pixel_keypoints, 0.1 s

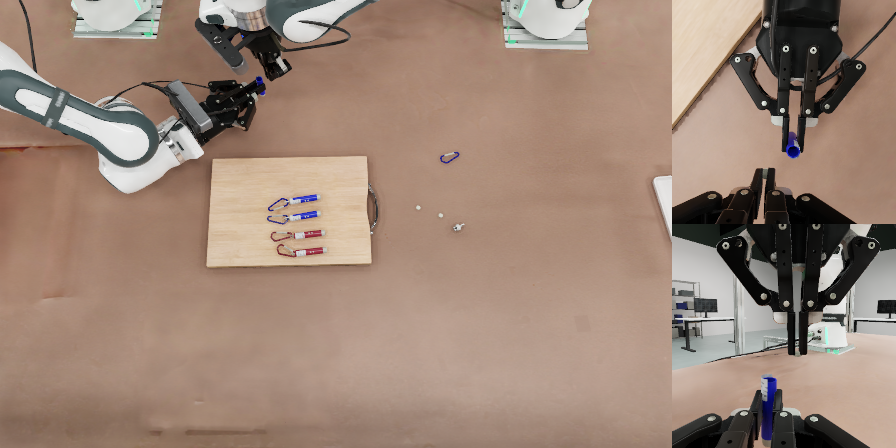R -165 -290 1089, 78 -59 20, 62 74 -23, 13. L -129 -303 1039, 3 31 95, -63 -73 25, 7. Camera 1030, 0 -32 -95

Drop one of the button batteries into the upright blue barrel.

R376342500420291499425301501 L415208494423261494429271496
